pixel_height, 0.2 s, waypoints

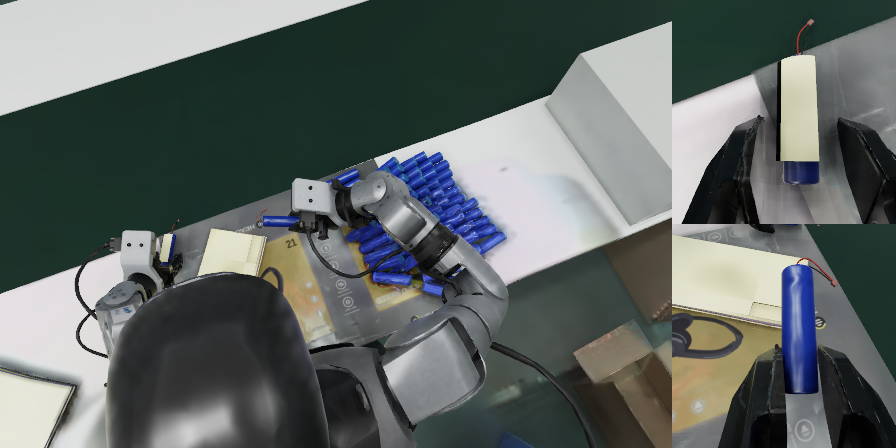R -80 666 268, -80 59 0, -4 -5 100, 18. L -323 754 236, 3 70 72, 100 -1 -3, 41. Camera 764, -2 93 37, 100 2 0

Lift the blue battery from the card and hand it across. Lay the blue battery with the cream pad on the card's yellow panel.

R295221098500500500482 L168257008499500500499
